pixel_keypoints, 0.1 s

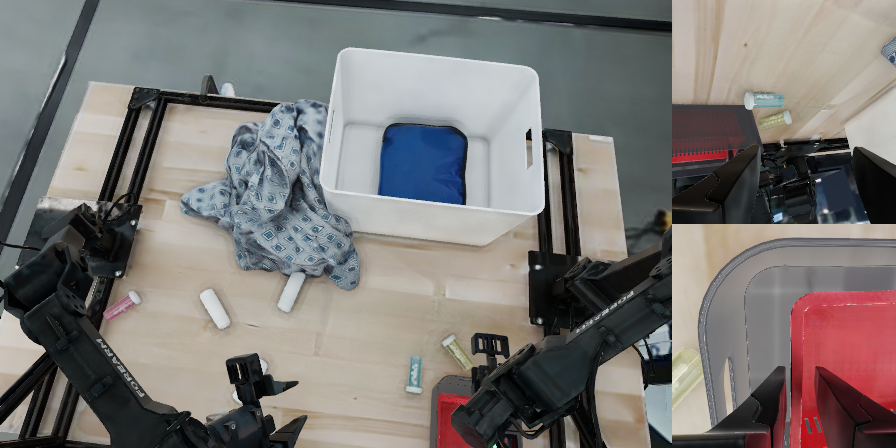R 242 300 762, -4 49 87, -10 86 -49, 14. L -58 258 651, 62 -8 78, -26 -96 11, 46. Camera 873, 2 -36 -93

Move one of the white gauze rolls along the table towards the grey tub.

R669744485643750485644777488 L394821500455729500466801500
